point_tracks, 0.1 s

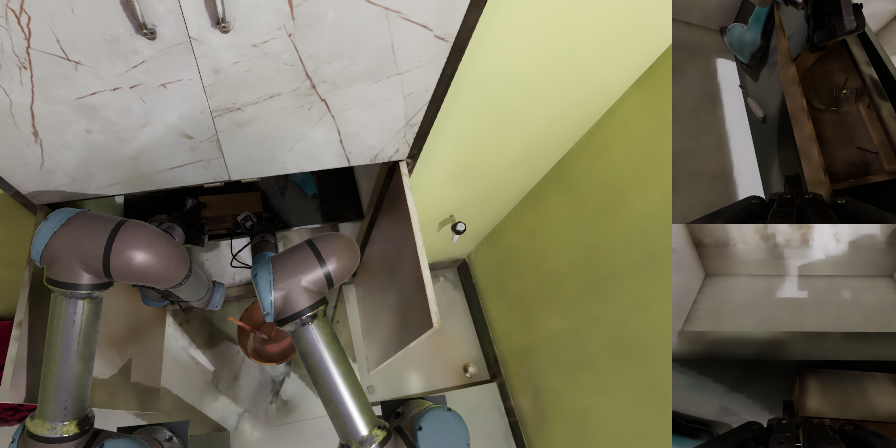R -240 -28 1511, -19 -50 85, -98 15 -13, 6. L -405 -55 1415, 20 -48 86, -23 83 52, 0. Camera 2183, 7 -38 -92
0: (263.1, 234.5, 1.410)
1: (264.9, 214.6, 1.513)
2: (256.7, 215.7, 1.509)
10: (181.7, 224.7, 1.313)
11: (200.5, 208.3, 1.421)
12: (201.1, 202.6, 1.410)

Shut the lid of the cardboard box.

0: (263.1, 234.6, 1.410)
1: (264.7, 214.6, 1.513)
2: (257.0, 215.7, 1.510)
10: (181.7, 224.7, 1.313)
11: (200.5, 208.3, 1.420)
12: (201.1, 202.6, 1.410)
